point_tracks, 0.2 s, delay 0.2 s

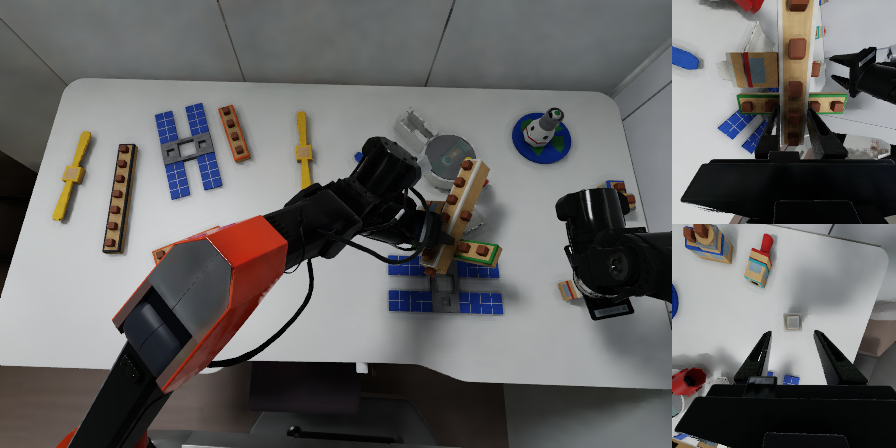R 400 91 597, 49 19 85, 19 93 -32, 54. L 163 24 597, 80 23 55, 54 9 -83, 31. Camera 690, 0 -32 -95
0: (600.3, 276.2, 0.494)
1: (583.1, 259.4, 0.608)
2: (601.9, 305.6, 0.585)
10: (383.7, 221.5, 0.531)
11: (453.3, 241.3, 0.576)
12: (428.1, 237.2, 0.619)

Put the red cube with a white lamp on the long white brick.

0: (594.3, 279.3, 0.516)
1: (578.9, 262.5, 0.629)
2: (596.9, 307.3, 0.606)
10: (383.7, 221.6, 0.531)
11: (445.3, 240.1, 0.589)
12: (435.4, 238.4, 0.606)
